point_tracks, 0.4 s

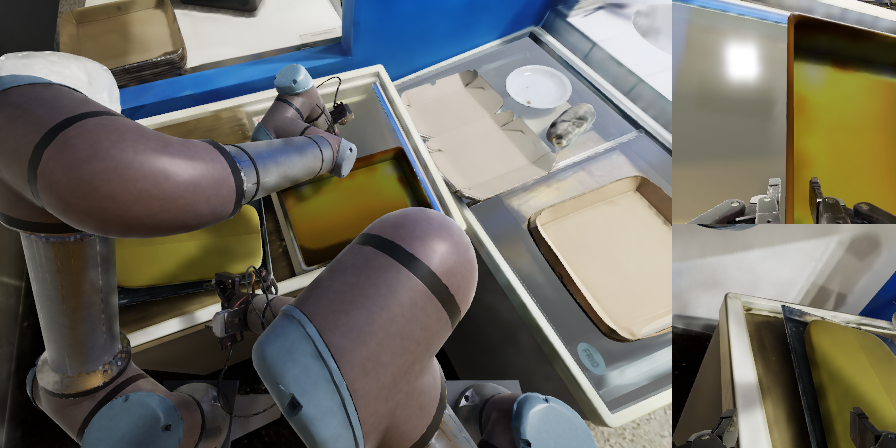R -295 185 703, -84 4 54, -4 -100 1, 88. L 13 -179 901, 34 41 84, 34 78 -52, 26. Camera 753, 0 -48 -88
0: (243.2, 310.4, 0.638)
1: (208.9, 327.8, 0.702)
2: (207.4, 281.0, 0.703)
10: (325.3, 137.3, 0.799)
11: (343.2, 169.1, 0.889)
12: (337.8, 158.4, 0.913)

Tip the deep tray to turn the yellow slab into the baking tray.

0: (243.2, 310.4, 0.638)
1: (209.0, 327.7, 0.702)
2: (207.4, 281.0, 0.703)
10: (324.9, 129.2, 0.777)
11: (344.1, 164.2, 0.863)
12: (337.0, 150.5, 0.893)
